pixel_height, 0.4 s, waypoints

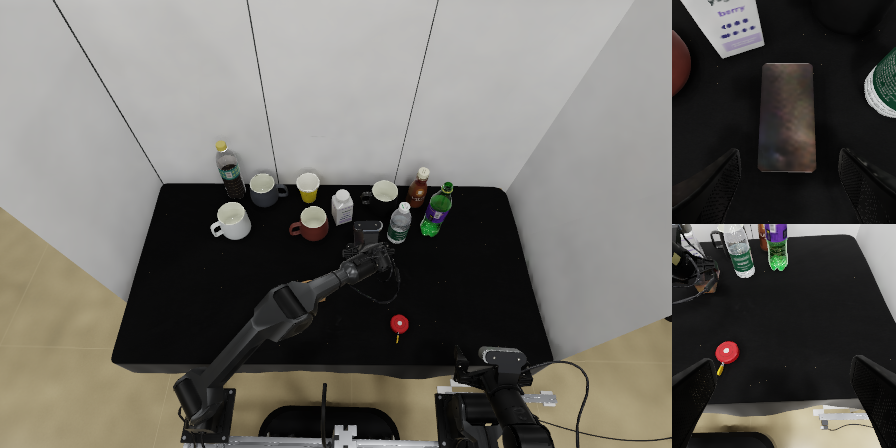R 331 836 189, 2 59 81, 100 1 -3, 101. L 107 1010 526, -4 85 53, 100 2 4, 75. Camera 1064, 2 85 52, 100 -2 0

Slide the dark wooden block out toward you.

R474341193478503503495 L364250023500502500499
